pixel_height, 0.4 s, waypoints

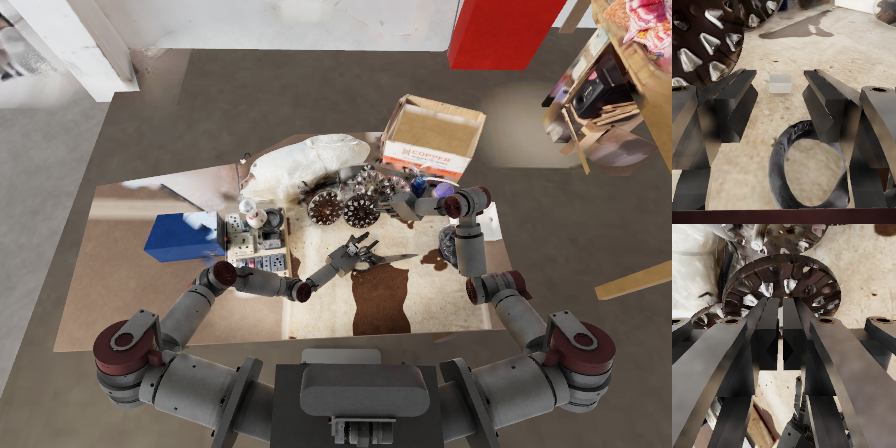R 155 1051 548, -44 80 41, 66 60 -46, 3. L 135 1168 476, 66 37 65, 70 -1 -71, 33. Camera 1191, 1 91 42, 100 -1 0

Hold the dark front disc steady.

R379206139501500499497 L368239039503500502501
